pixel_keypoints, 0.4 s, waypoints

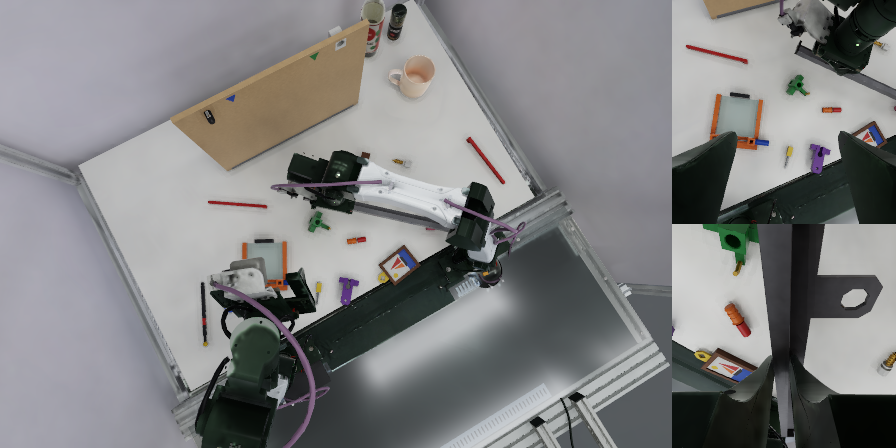R 22 -46 852, -10 16 98, 20 -96 18, 12. L -107 91 606, -4 -76 65, 98 -16 -13, 86. Camera 958, 1 -12 -99

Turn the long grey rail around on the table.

R514452577512473570512462566 L435675500
